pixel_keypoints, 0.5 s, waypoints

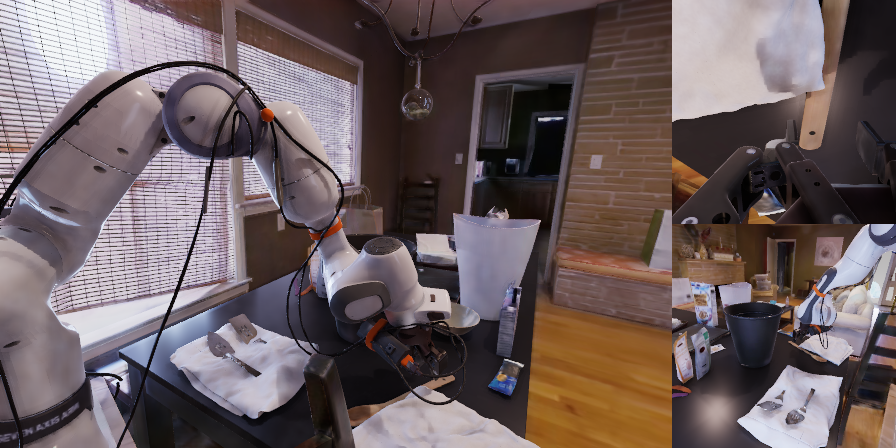R 209 327 742, 36 84 39, -50 -18 84, 48. Camera 524, 1 -98 -20

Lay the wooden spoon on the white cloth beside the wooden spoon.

R584669518611738515587711521
